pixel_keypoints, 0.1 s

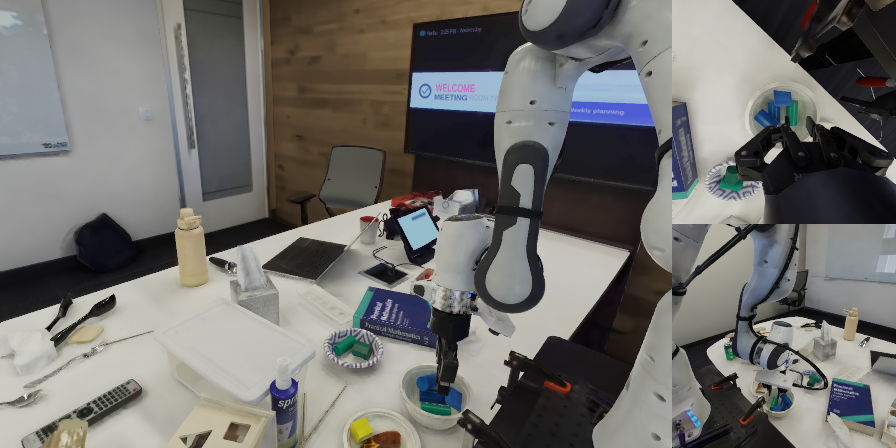R 216 323 754, -5 98 20, -19 19 -96, 35. Camera 645, 3 -94 -34

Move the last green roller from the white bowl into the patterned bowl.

R611656504603723509606750502
